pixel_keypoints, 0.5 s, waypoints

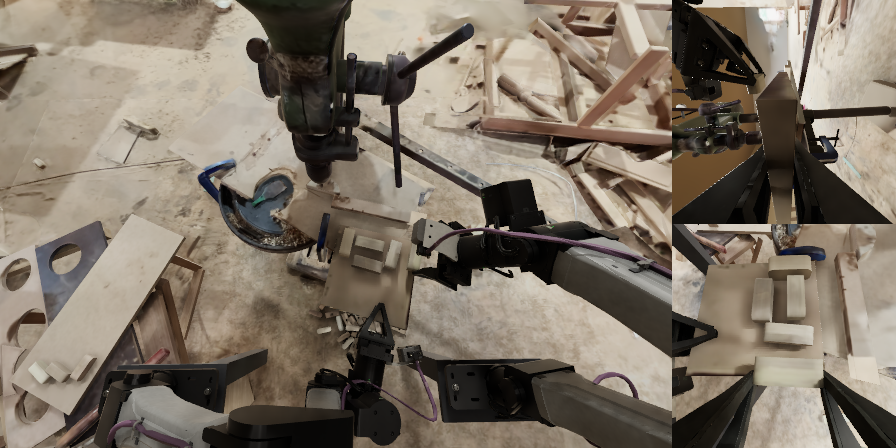R 172 68 553, -59 18 79, 25 -89 39, 62. L 88 176 560, 24 -89 38, -3 39 92, 18. Camera 612, 1 -35 -94

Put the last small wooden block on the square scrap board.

R635544532577564540579536509 L531725500542629486544628515
